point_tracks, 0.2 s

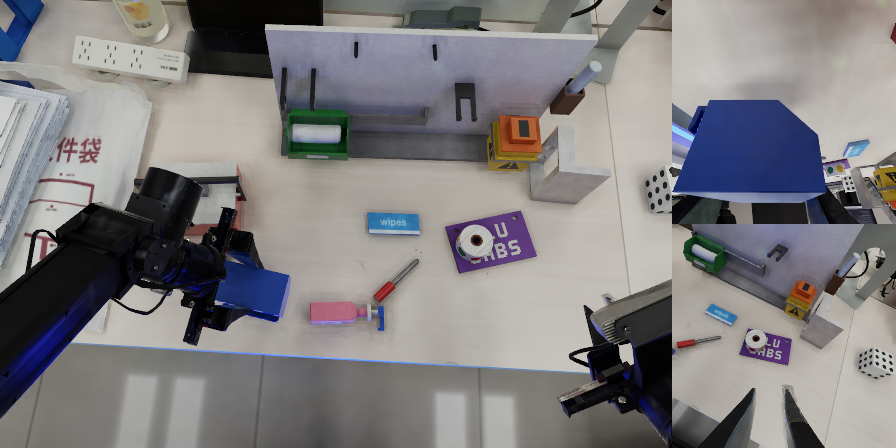R 271 89 536, -19 -57 80, 90 -42 -9, 21. L -111 85 697, 51 32 80, 23 -95 23, 54. Camera 759, 1 -31 -95
0: (686.9, 412.9, 0.440)
1: (582.9, 320.1, 0.538)
2: (621.4, 303.6, 0.534)
10: (184.7, 264.8, 0.601)
11: (259.2, 261.1, 0.705)
12: (244.2, 315.4, 0.689)

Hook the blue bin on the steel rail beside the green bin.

0: (670.2, 370.9, 0.431)
1: (554.4, 304.7, 0.534)
2: (582.7, 275.0, 0.528)
10: (176.3, 261.2, 0.572)
11: (267.9, 248.9, 0.658)
12: (252.1, 295.4, 0.663)
